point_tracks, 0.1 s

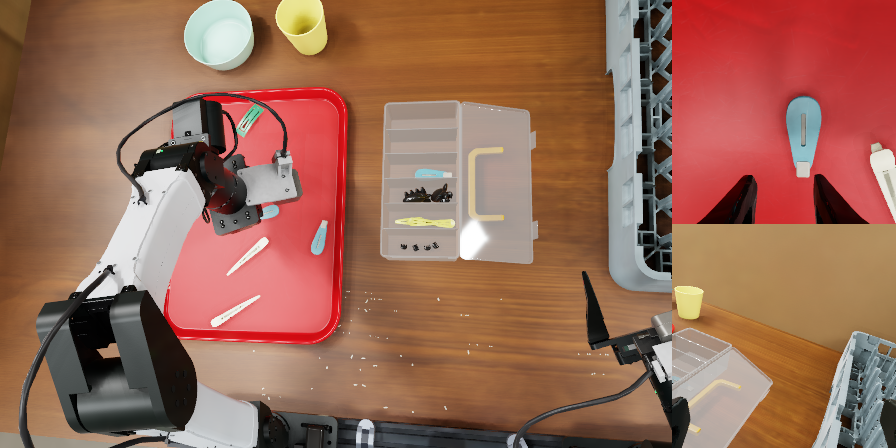R 320 47 617, -28 -92 26, 88 -36 -32, 94. L -134 -30 880, 18 12 98, 28 95 -16, 30. Camera 869, -18 -19 -96
0: (682.0, 378.0, 0.586)
1: (579.5, 284.7, 0.636)
2: (689.8, 249.2, 0.599)
10: (219.5, 190.6, 0.762)
11: (253.2, 219.5, 0.876)
12: (244.9, 189.0, 0.884)

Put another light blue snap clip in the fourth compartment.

0: (682.1, 378.0, 0.586)
1: (579.6, 284.6, 0.636)
2: (690.0, 249.2, 0.599)
10: (216.9, 196.1, 0.764)
11: (250.4, 224.7, 0.877)
12: (241.6, 193.9, 0.886)
